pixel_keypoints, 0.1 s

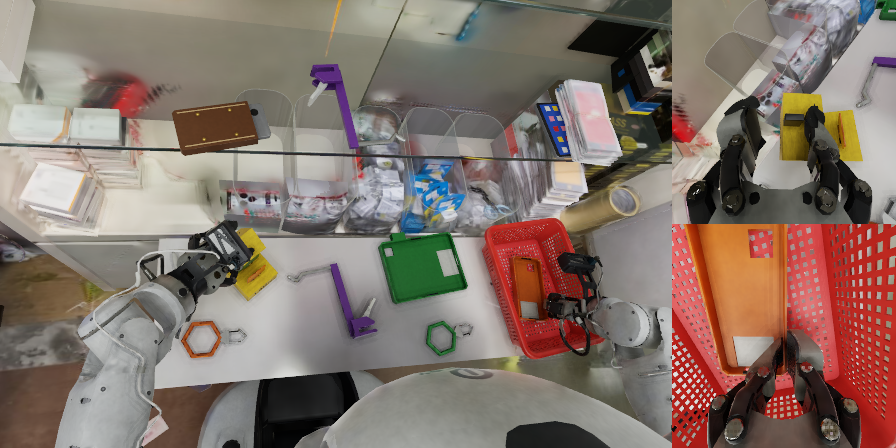R 495 187 961, -19 2 98, 97 12 19, 3. L -177 29 734, 44 -51 74, 58 79 20, 44. Camera 855, 22 -35 -91

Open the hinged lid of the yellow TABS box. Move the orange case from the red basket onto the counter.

R750634500706618501713620499 L346571510405529503382494513
